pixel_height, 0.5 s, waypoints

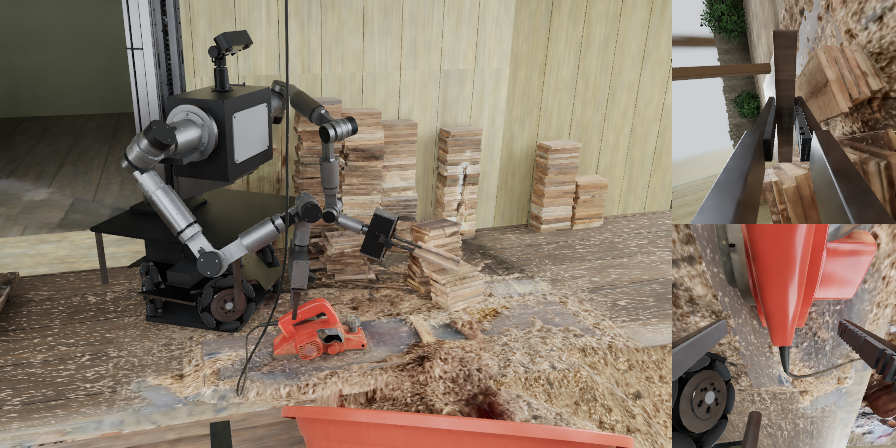R -119 811 1550, -12 99 -1, 12 0 -99, 92. L 265 773 1882, 93 31 -18, -30 95 9, 12. Camera 951, 0 34 94, 100 0 0

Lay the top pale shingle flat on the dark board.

L422262170494543494488
